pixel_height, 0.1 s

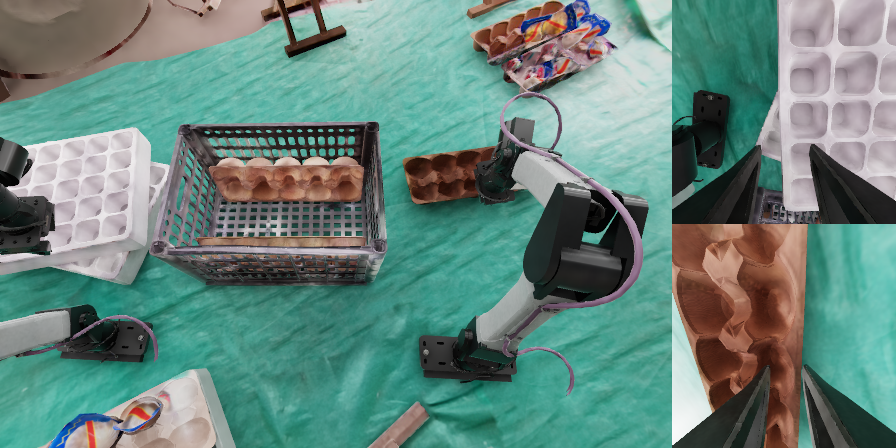R 362 735 399, 15 95 28, 14 26 -96, 32. L -604 604 223, -26 96 -5, -19 0 98, 47. Camera 788, -2 92 38, 100 2 0

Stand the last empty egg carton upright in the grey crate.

R481196027495500501499 L046240183500500500499
